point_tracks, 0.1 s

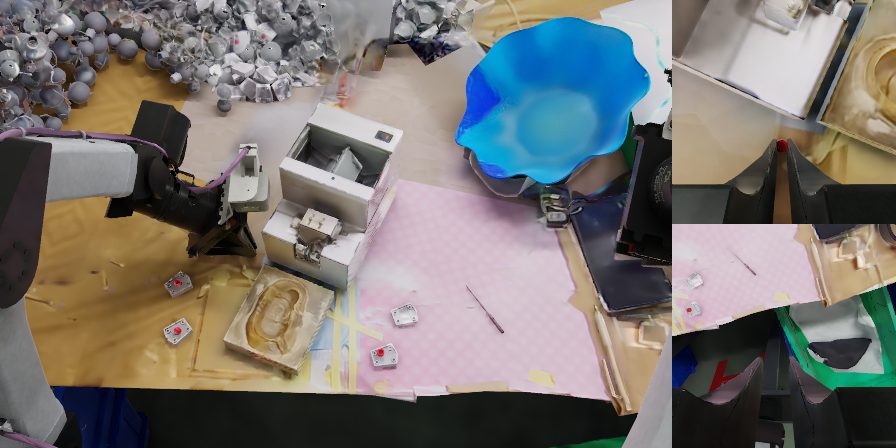R 254 19 565, 12 8 99, 96 23 -13, 19. L -116 32 908, 79 33 52, 1 84 -55, 7. Camera 802, 0 -54 -84
0: (695.4, 239.0, 0.446)
1: (613.2, 241.2, 0.568)
2: (660.5, 251.9, 0.563)
10: (169.4, 217.2, 0.846)
11: (249.7, 255.9, 0.901)
12: (251.0, 238.7, 0.916)

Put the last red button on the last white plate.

0: (695.2, 238.8, 0.446)
1: (612.6, 240.8, 0.568)
2: (660.8, 251.8, 0.563)
10: (166.8, 201.5, 0.827)
11: (249.8, 237.0, 0.886)
12: (250.7, 222.8, 0.897)
